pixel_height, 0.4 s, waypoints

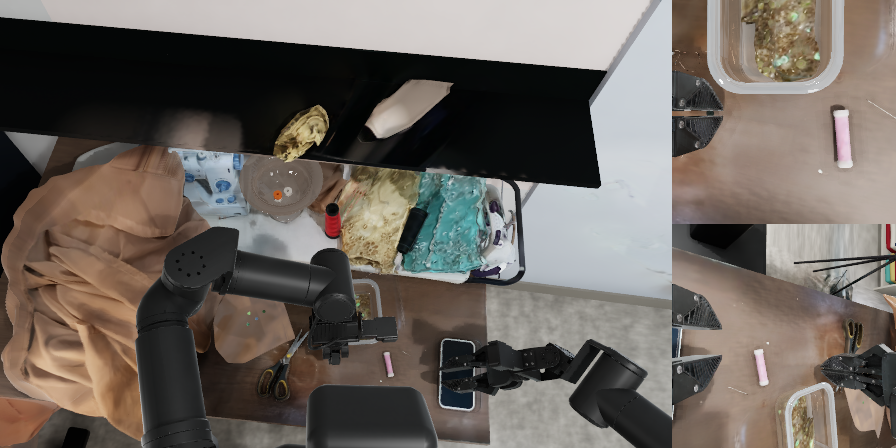R 267 1184 257, -71 71 2, 3 0 100, 24. L 23 1241 311, 1 100 0, 8 0 -100, 7. Camera 1281, 2 89 46, 100 -2 0

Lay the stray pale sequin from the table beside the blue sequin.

R447373097500500500501 L281329044501500501494
